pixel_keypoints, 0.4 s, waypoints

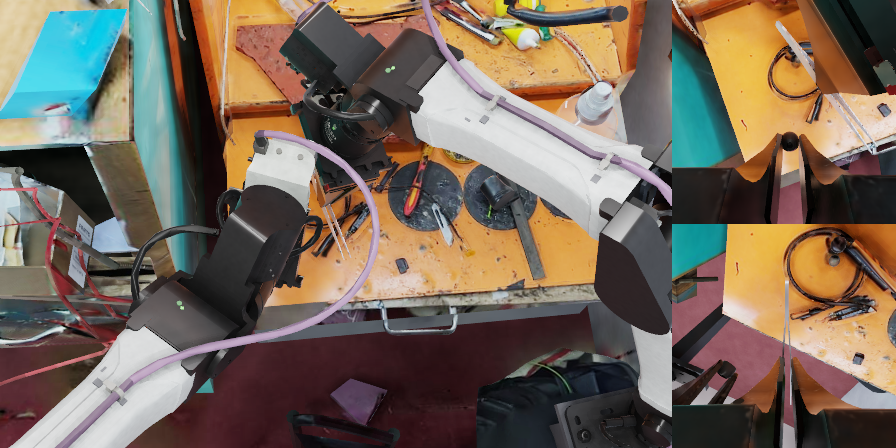R -11 -35 905, -36 26 90, 88 -23 42, 5. L -56 4 879, 22 -50 84, 96 27 -10, 13. Camera 969, 0 -30 -96

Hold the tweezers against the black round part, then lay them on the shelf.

R580417514532478516544464513 L410611503451525508433518506
